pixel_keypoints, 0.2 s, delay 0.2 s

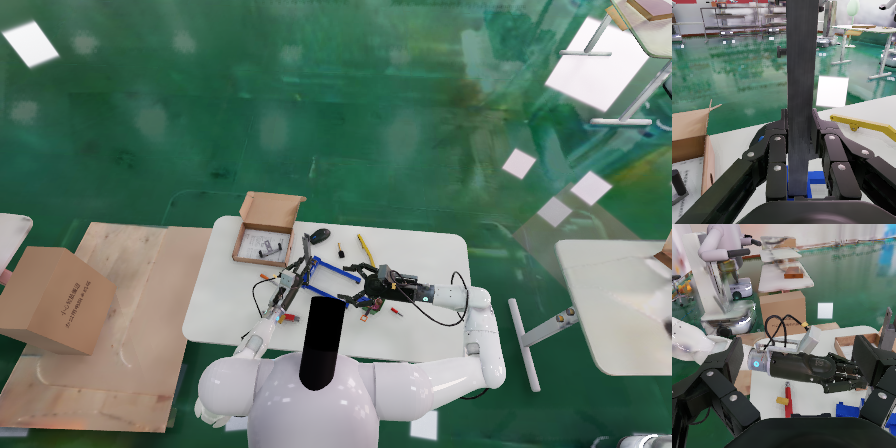R 10 185 1171, -98 -11 17, 18 -79 58, 95. L -114 137 1462, 44 -74 52, 90 38 -22, 20. Camera 1495, 1 -52 -85

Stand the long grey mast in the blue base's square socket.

L457589504475555505468551503
